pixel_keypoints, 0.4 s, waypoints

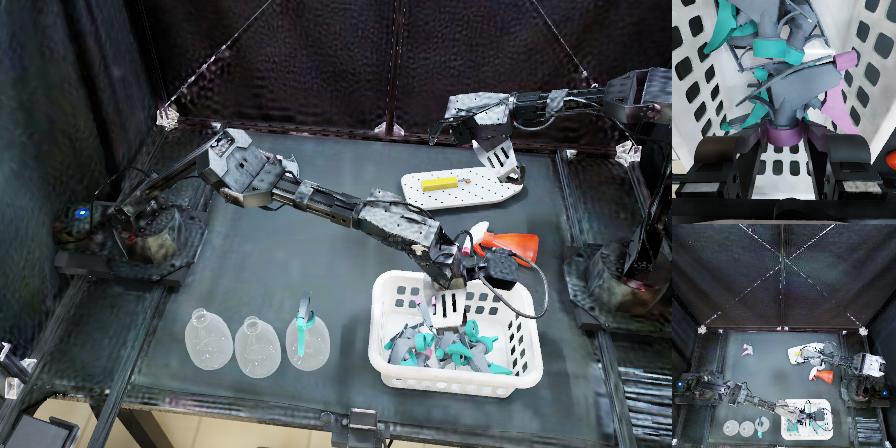R 359 -105 1079, 67 42 61, -15 -73 67, 44. L 199 161 913, 35 65 68, 8 -74 67, 26. Camera 900, 0 -66 -75

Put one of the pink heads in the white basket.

R648378500684440498671406502 L604600521621652507622667526
